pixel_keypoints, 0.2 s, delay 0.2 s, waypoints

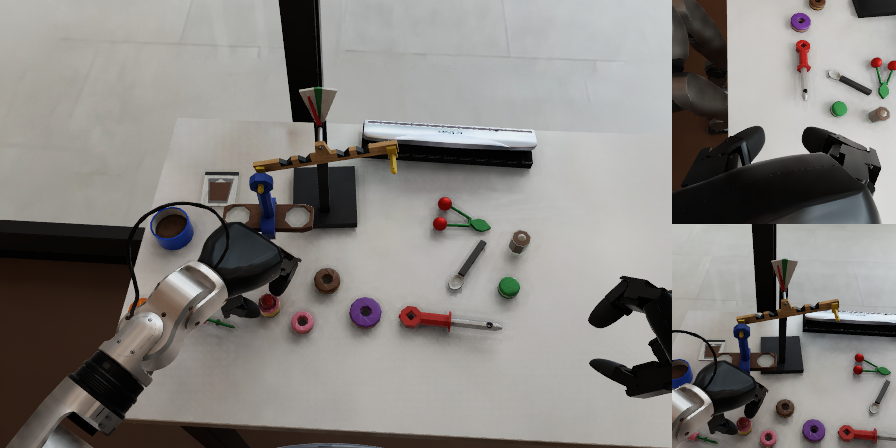R 274 123 600, -55 28 79, 15 -90 42, 34, tips -14 58 126, -15 100 124, -48 37 56. L -90 93 733, 19 65 74, 72 -60 35, 23, tips 22 69 121, 25 100 126, 51 42 48. Camera 709, -1 -50 -86

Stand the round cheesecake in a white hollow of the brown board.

R874653499764713501762643498t500499500i500500500 L399518496445587498415626496t500501500i500499500m500500500
